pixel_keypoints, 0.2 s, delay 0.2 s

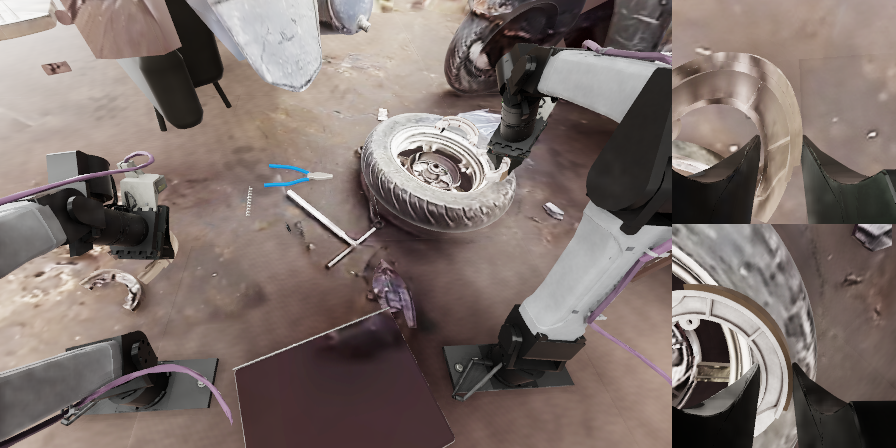R 392 -134 634, 46 31 83, 70 44 -56, 23. L -358 57 565, 0 12 99, 100 3 -1, 30. Camera 551, 2 -61 -79

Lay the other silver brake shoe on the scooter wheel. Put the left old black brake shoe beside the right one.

R670370527666408509676412529 L289547530336542526326542524
